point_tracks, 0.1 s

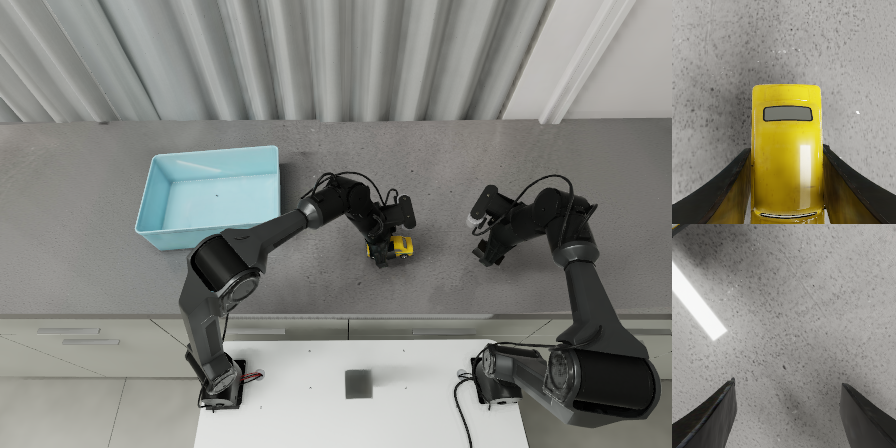R 320 35 783, -15 28 95, 62 -72 31, 67. L 120 51 828, 46 50 74, 3 82 -57, 41. Camera 781, -2 -55 -83
0: (522.7, 224.7, 0.670)
1: (476.9, 255.9, 0.770)
2: (497.0, 225.6, 0.797)
10: (368.4, 219.4, 0.740)
11: (391.0, 258.6, 0.810)
12: (387.8, 235.2, 0.846)

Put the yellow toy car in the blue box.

0: (522.5, 224.8, 0.670)
1: (476.7, 256.0, 0.770)
2: (497.0, 225.5, 0.797)
10: (367.3, 216.5, 0.733)
11: (389.2, 247.5, 0.816)
12: (388.1, 239.8, 0.828)
